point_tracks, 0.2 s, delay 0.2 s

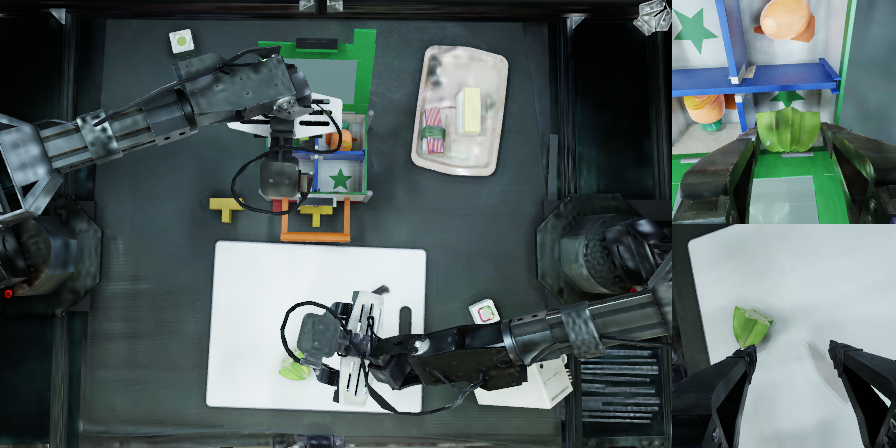R -22 177 747, -61 8 79, 21 -94 26, 57. L -68 -149 757, -3 6 100, -100 -2 -3, 43. Camera 856, 2 -7 -100
0: (375.0, 350.8, 0.653)
1: (315.9, 366.6, 0.738)
2: (327.0, 315.8, 0.757)
10: (285.9, 102.9, 0.637)
11: (270.8, 126.4, 0.756)
12: (312.2, 127.4, 0.758)

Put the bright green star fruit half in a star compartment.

0: (296.6, 390.5, 0.638)
1: (276.6, 386.2, 0.753)
2: (312.4, 347.4, 0.761)
10: (285.8, 103.2, 0.637)
11: (274.3, 126.7, 0.756)
12: (308.5, 127.5, 0.758)
